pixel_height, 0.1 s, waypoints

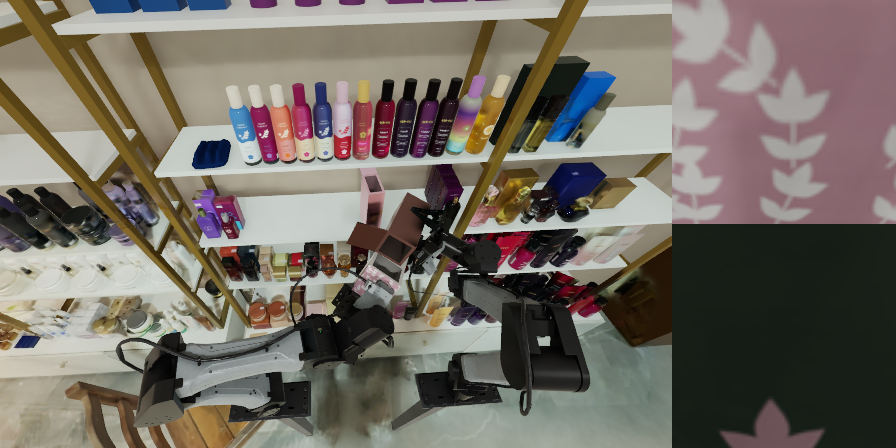R 180 515 460, -85 -25 47, 28 -96 -1, 77. L 67 621 306, 32 48 82, 82 29 -49, 83. Camera 735, -1 75 66, 100 2 0

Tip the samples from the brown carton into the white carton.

R410221219500507504487 L362294115503494505486
